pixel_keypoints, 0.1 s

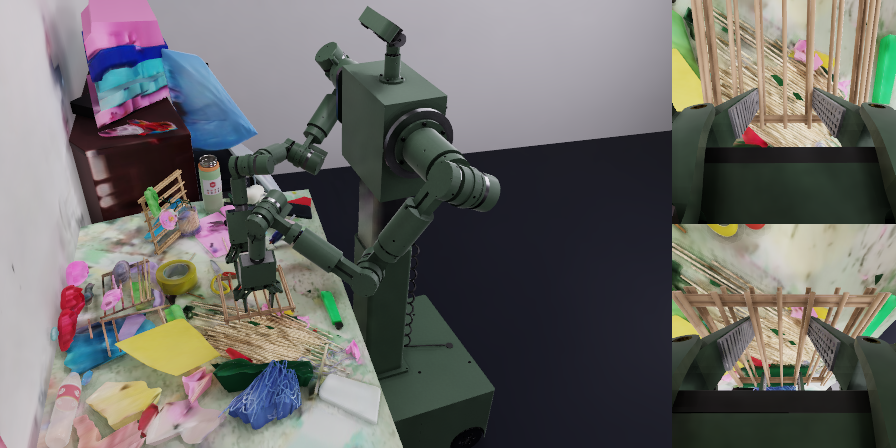R -252 163 1833, 9 95 29, 96 -15 22, 62. L -218 228 1733, -8 66 75, 96 -15 23, 63. Base. Head 0 52. Camera 1288, 0 -83 -56

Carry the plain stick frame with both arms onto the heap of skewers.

R412528500404587501427582498 L421587499434621498409627501 B500500500 E500500
